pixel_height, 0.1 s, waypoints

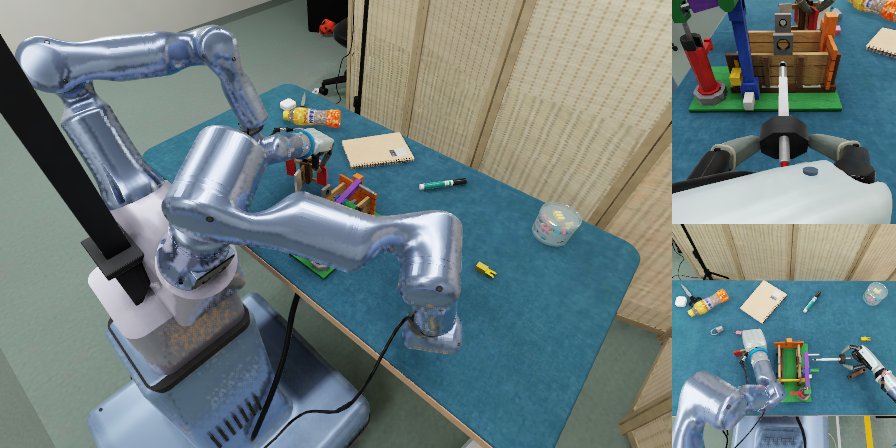R 175 679 569, -67 44 60, 66 0 75, 39, tips -6 67 134, -4 128 142, -12 86 85, -30 85 81, -49 91 78. L -45 691 850, 0 100 0, 42 0 91, 6, tips -8 79 131, -6 111 137, 5 86 86, 23 87 81, 41 93 79. Camera 780, 0 73 68, 100 0 0

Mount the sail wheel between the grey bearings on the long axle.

R412243101500500500461t500499500i500500500m500500500 L309147160479505468494t500500500r500500500
